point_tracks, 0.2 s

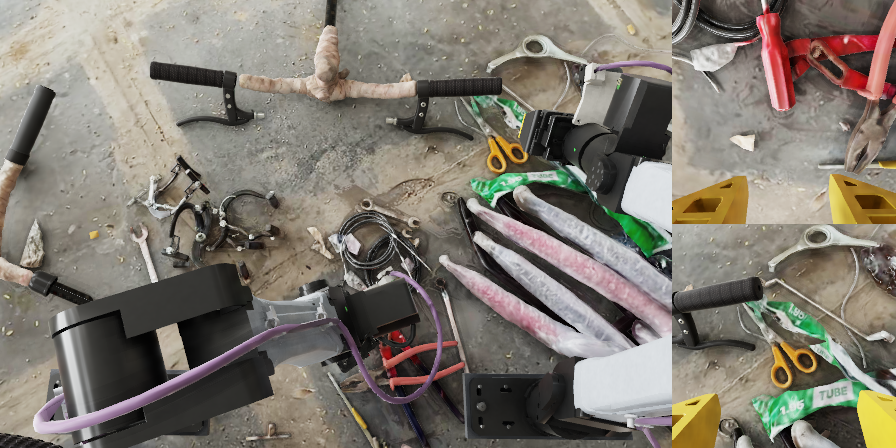R 325 -142 765, -2 -43 90, 99 10 7, 67. L 19 157 789, 13 20 97, 56 79 -24, 38. Camera 921, 0 -25 -97
0: (597.1, 152.1, 0.657)
1: (529.9, 123.5, 0.762)
2: (587.4, 130.2, 0.768)
10: (338.8, 327.5, 0.672)
11: (359.3, 344.4, 0.782)
12: (337.7, 312.2, 0.796)

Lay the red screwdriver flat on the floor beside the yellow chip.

0: (597.4, 158.8, 0.654)
1: (527.9, 131.3, 0.760)
2: (586.2, 135.6, 0.766)
10: (358.5, 315.9, 0.721)
11: (376.7, 327.7, 0.833)
12: (352.3, 300.0, 0.844)
